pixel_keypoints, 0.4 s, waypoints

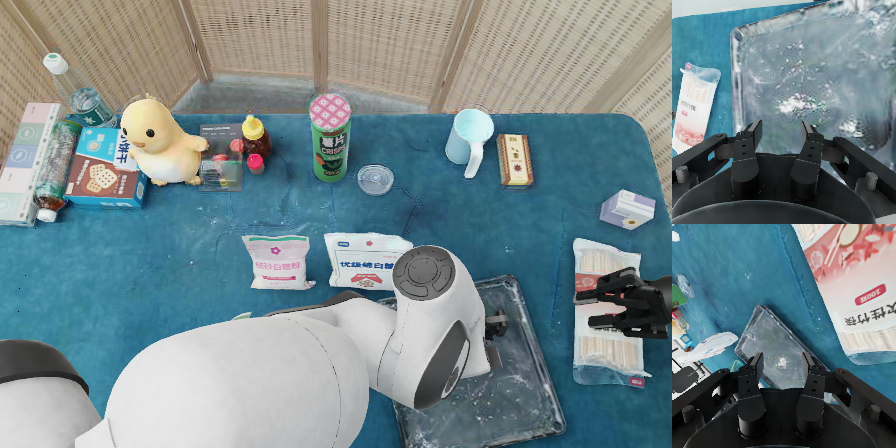R 426 143 754, -66 26 71, 60 75 28, 46. L 225 194 761, 39 43 81, -91 28 30, 46. Camera 872, 0 -36 -93

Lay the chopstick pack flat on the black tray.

R890610519818605516835628536 L694582547691616538730614521
